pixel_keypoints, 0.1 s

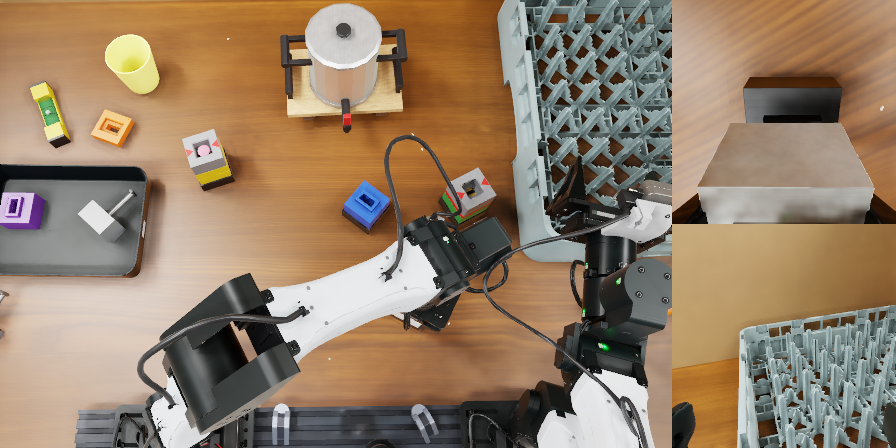R 353 -64 722, 19 -92 33, 98 21 1, 93. L 111 114 828, 2 31 95, 88 45 -16, 52. Camera 898, -1 -30 -95

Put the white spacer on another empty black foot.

R772559501733413501818441502 L590594505597633505559603503
